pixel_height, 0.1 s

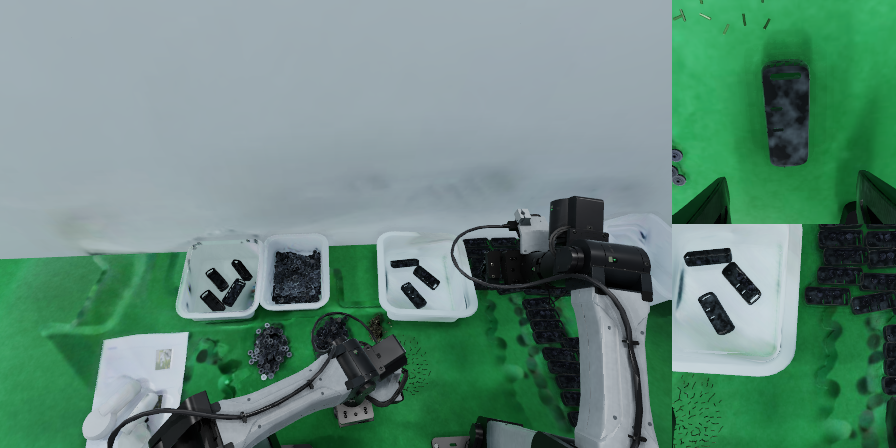R 336 577 344, -3 87 49, 100 1 3, 98. L 27 794 157, 2 100 0, 17 0 -99, 59. Camera 884, 0 78 63, 100 1 0

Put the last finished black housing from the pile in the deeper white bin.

R509271307500500500501 L350406041500499502501
